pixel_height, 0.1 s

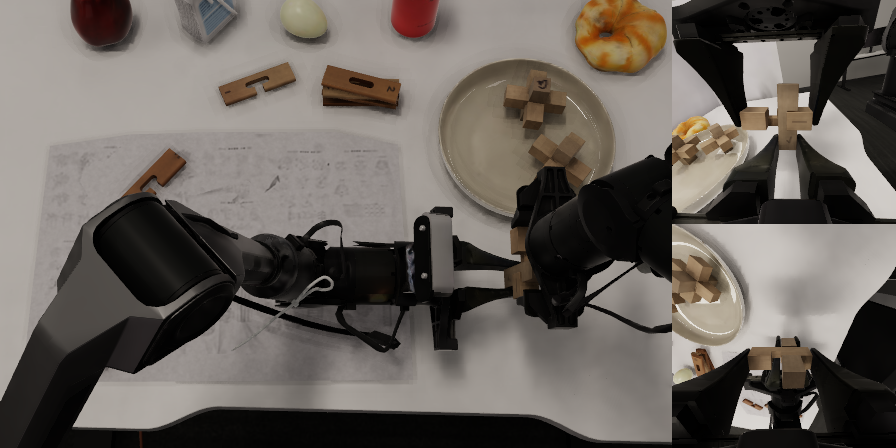R 198 737 253, -11 98 14, 1 14 -99, 69. L 187 779 248, 99 16 3, 1 16 -99, 19. Camera 859, 1 93 37, 100 -1 0

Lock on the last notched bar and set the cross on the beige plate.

R528254126499500500487 L510281079500501500487
